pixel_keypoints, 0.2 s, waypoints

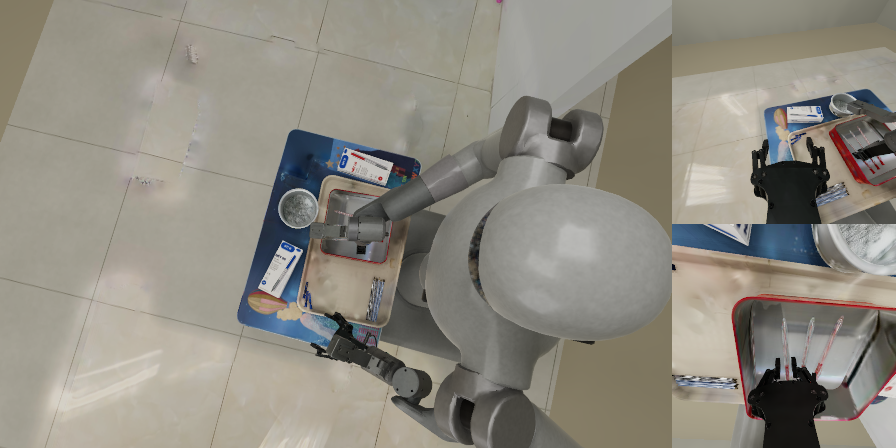R 71 48 1334, 0 14 99, 4 -99 14, 20. L -30 260 1106, -75 -27 61, 42 -90 11, 70. Camera 1348, 1 -13 -99

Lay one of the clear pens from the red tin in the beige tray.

R527517503524532504523515503
